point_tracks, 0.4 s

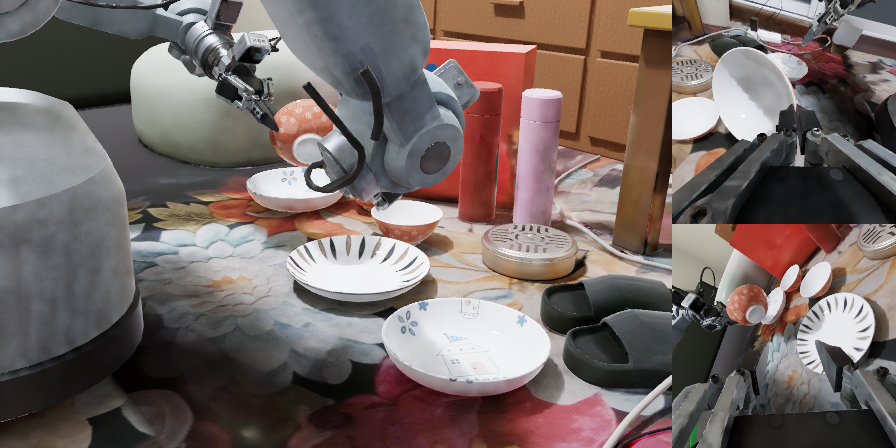R 25 -55 852, -8 7 99, 62 78 -1, 51. L -85 -138 1051, 51 64 -57, -77 4 -64, 3. Camera 444, 0 -93 -36
0: (370.8, 159.9, 0.733)
1: (338.9, 151.9, 0.852)
2: (376.9, 200.0, 0.852)
10: (239.6, 81.7, 1.119)
11: (269.7, 126.4, 1.043)
12: (282.9, 127.2, 1.058)

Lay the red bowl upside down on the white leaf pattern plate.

0: (349.7, 130.2, 0.809)
1: (299.8, 108.0, 0.913)
2: (349.4, 147.2, 0.936)
10: (226.6, 88.2, 1.110)
11: (263.7, 106.3, 1.018)
12: (274.5, 111.1, 1.031)
